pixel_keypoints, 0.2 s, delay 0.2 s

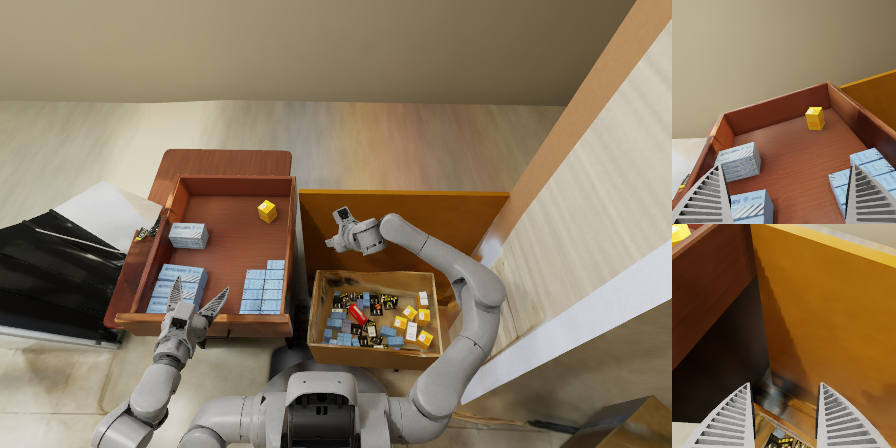R 3 52 1276, -25 6 97, 88 -39 26, 63. L -361 168 980, 0 -55 84, 95 25 17, 119. Camera 1136, 2 -57 -82

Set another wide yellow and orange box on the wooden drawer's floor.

R526556536509561539533552531
